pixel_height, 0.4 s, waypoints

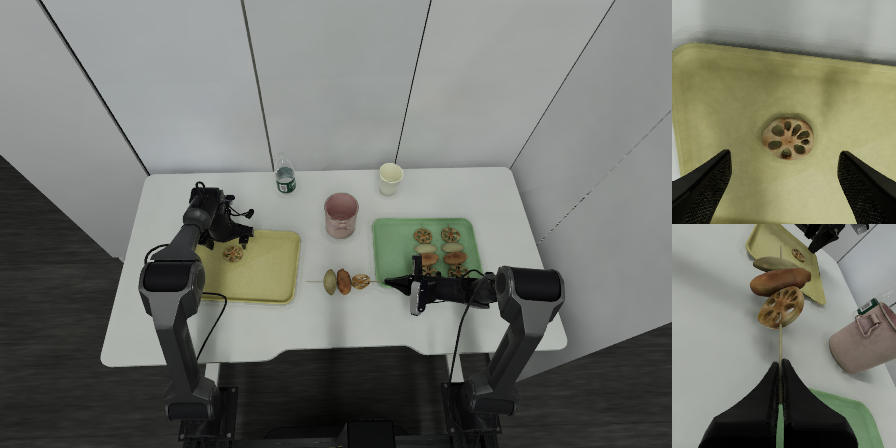R 157 968 392, -87 39 29, 0 -60 80, 1. L -282 974 501, -1 100 -1, 100 1 3, 82. Camera 1034, 1 86 50, 100 -2 0

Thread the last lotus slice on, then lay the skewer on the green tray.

R390282066499500500499 L228245057499500499502
